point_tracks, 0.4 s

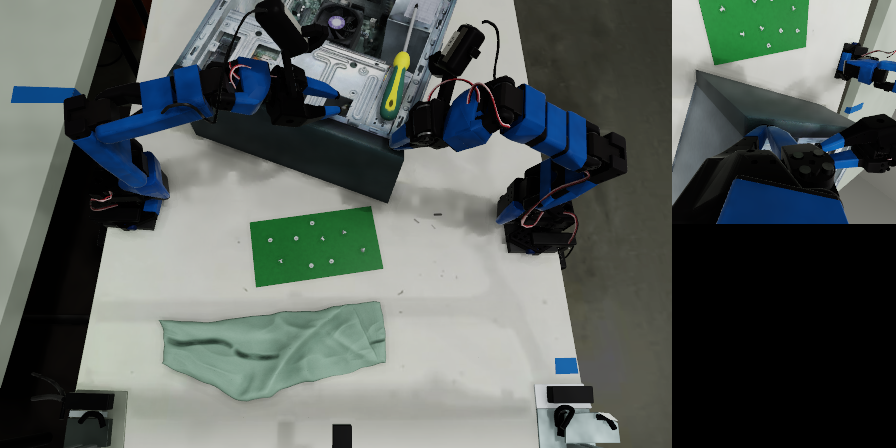R 69 -108 569, -67 15 73, -75 -12 -66, 0. L -6 -170 580, 84 -3 54, 17 96 -21, 16. Camera 678, 4 -34 -94
0: (469.7, 110.6, 0.481)
1: (393.2, 143.2, 0.575)
2: (383.1, 139.6, 0.562)
10: (246.4, 84.0, 0.515)
11: (333.7, 109.7, 0.576)
12: (329.3, 85.2, 0.584)

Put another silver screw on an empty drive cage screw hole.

0: (468.1, 113.4, 0.490)
1: (393.1, 145.1, 0.584)
2: (383.1, 141.5, 0.571)
10: (228.2, 109.7, 0.510)
11: (316.7, 143.2, 0.570)
12: (316.4, 116.5, 0.577)
